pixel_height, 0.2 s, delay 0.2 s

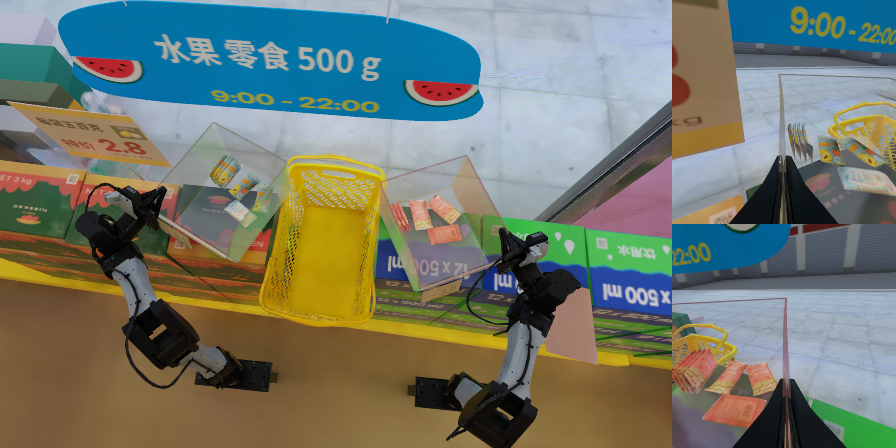R 402 1008 348, -35 8 93, 94 8 34, 3. L -460 1004 464, 55 7 83, 83 -9 -54, 3. Camera 1408, -1 94 35, 100 1 0

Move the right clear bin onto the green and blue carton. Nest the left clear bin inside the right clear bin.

R509230429505500500497 L157186434504501502497
